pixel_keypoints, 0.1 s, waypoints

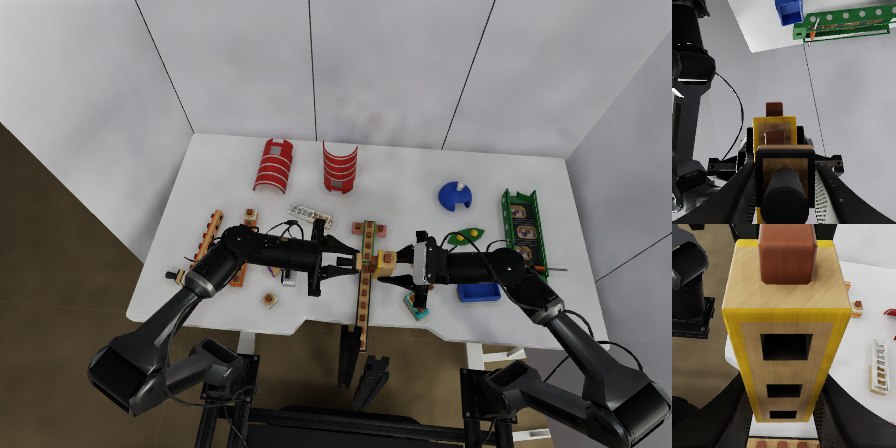R 96 88 778, -87 8 48, 10 -94 34, 31. L 30 73 769, 93 16 32, 6 -95 31, 30. Camera 993, 1 -49 -87

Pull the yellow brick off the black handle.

R654578431586570460589556446 L440518537495525554494539573
